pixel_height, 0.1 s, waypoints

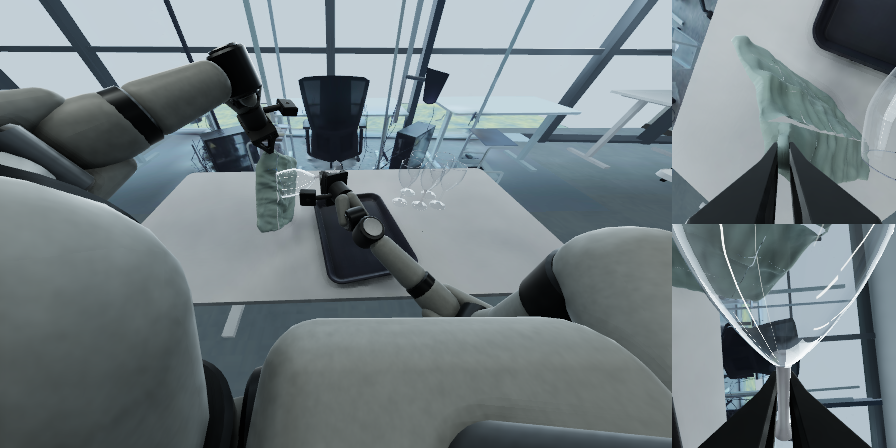R -41 315 515, -48 0 88, 6 -100 3, 9. L -194 242 536, 3 92 40, 55 32 -77, 8. Base. Camera 547, 0 72 69, 100 0 0

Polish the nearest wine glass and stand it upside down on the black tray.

R315171241504501494491 L270149305500500500492 B500500501
